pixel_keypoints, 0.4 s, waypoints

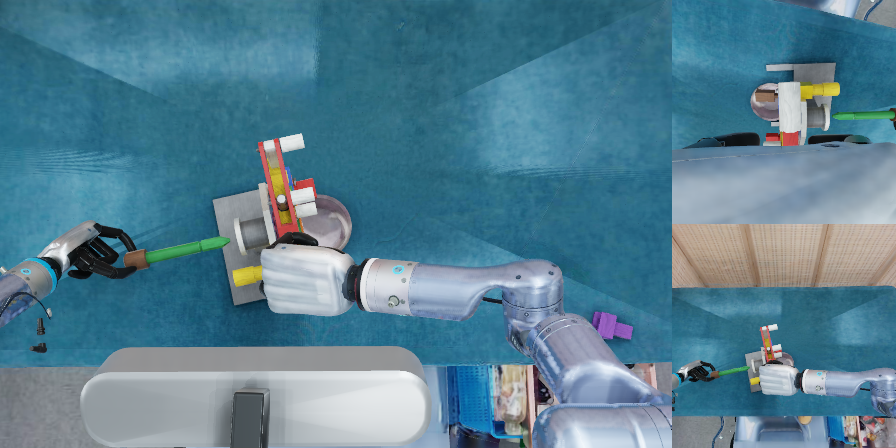R -43 56 827, -3 4 100, -98 19 -4, 40, tips -18 91 120, -34 120 144, -35 76 91, -47 74 74, -61 70 60. L -317 59 1031, 91 15 40, -20 -68 71, 30, tips 8 94 119, 30 115 146, 31 83 91, 43 84 73, 56 79 58. Camera 1152, 0 -16 -99

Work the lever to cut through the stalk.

R455579509486564507435581508t500500499i500499500 L216541500299549490298563510t500500500i500500500
